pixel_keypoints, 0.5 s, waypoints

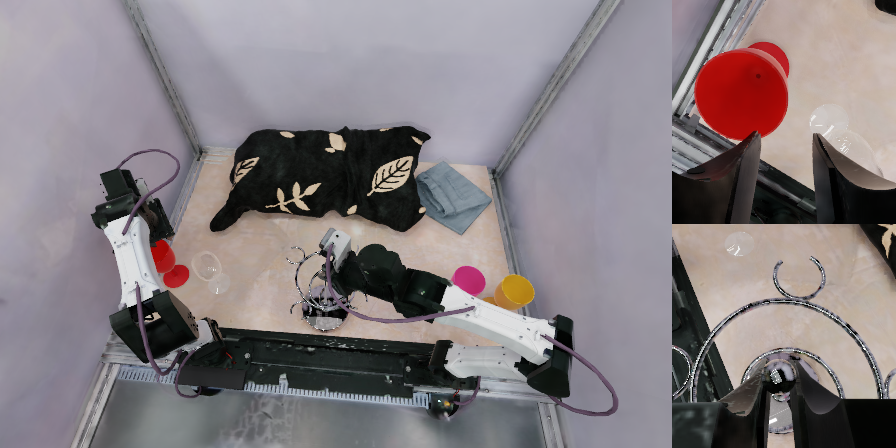R -29 112 789, -80 -18 57, 49 -74 46, 13. L -459 37 895, -25 11 96, 88 -40 27, 34. Camera 1000, 1 -54 -84

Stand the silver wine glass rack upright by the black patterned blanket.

R550568453502539459507530451 L313516500338514501315528499
